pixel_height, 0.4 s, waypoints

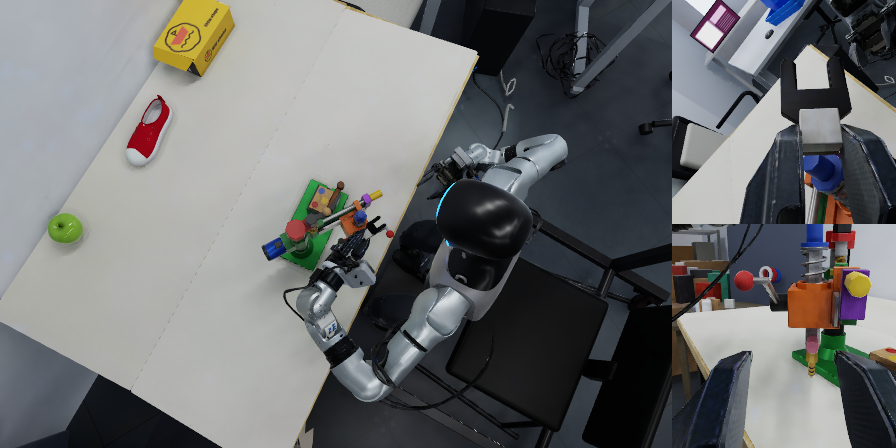R 215 1026 335, -79 -21 -58, -60 2 80, 35. L 58 907 197, 59 16 79, 52 68 -52, 16. Camera 1159, 0 97 24, 100 0 0

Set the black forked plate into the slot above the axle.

R426190134500500500501 L378239238497532548484
